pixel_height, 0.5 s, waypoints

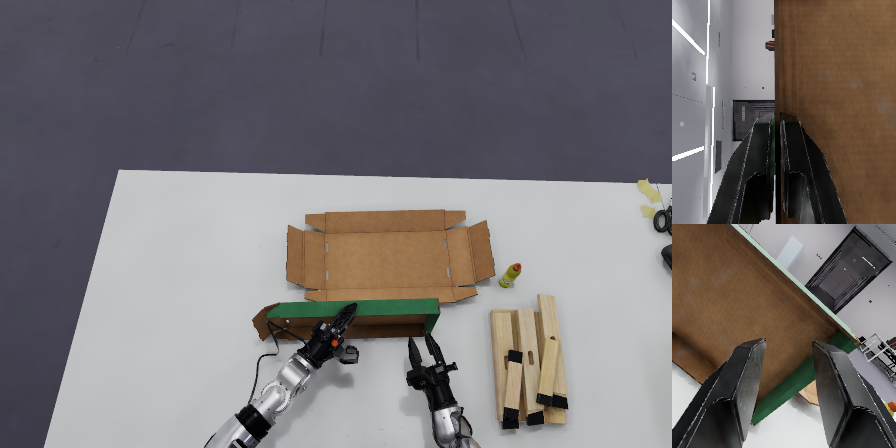R 148 1004 246, -26 4 96, 78 -59 23, 29. L 17 982 303, 64 3 77, 1 100 -4, 3. Camera 1137, -2 89 45, 100 2 0

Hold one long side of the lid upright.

R407335150533466439501 L352310147496500501497
